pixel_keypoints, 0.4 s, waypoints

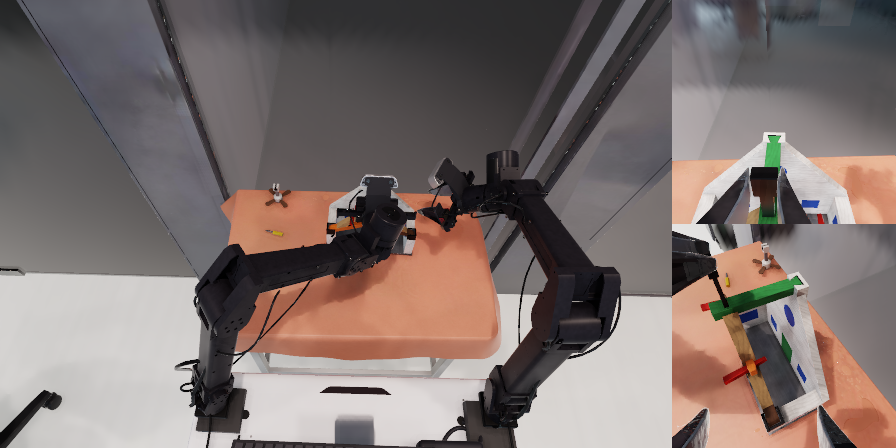R 219 -50 946, -69 2 73, 50 -71 49, 59. L 93 -70 933, 7 -65 75, 100 6 -5, 16. Camera 991, 0 -57 -82

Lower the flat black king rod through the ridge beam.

R641464500585488498600449502 L540511514544462514535461513
